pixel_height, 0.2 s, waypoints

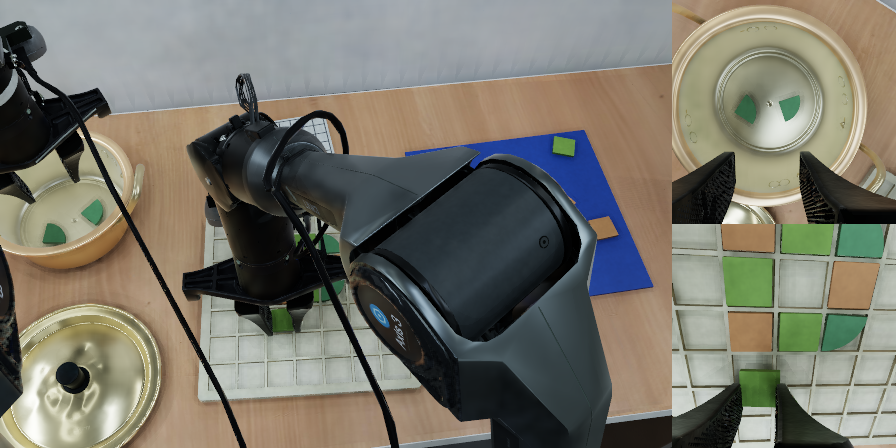R -54 626 266, 9 98 -17, 99 -8 7, 24. L -284 537 376, -3 100 9, 83 -3 56, 42. Camera 655, 0 86 52, 100 0 0

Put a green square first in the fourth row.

R283315031501500500494 L048179118500500500501
